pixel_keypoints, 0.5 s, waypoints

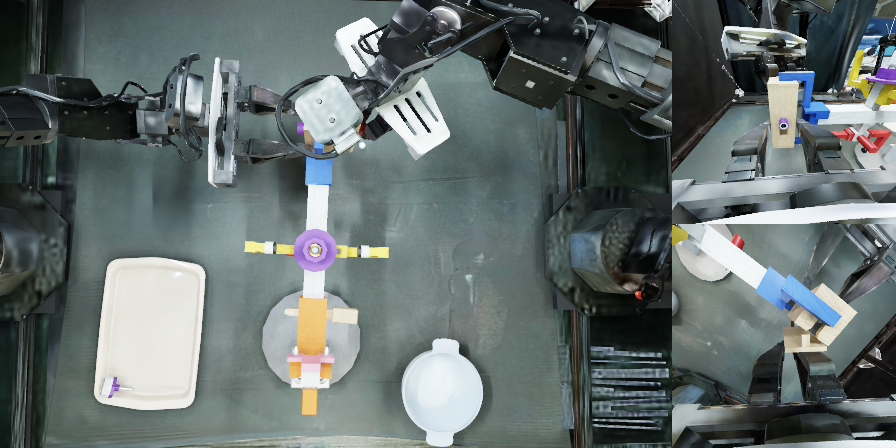R 34 -118 536, -27 24 93, -56 -83 5, 7. L -40 -117 543, 100 5 4, -5 99 -10, 37. Camera 699, 5 -7 -100

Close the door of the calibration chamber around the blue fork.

R563311497520382499517358499 L372351500468371503468349497
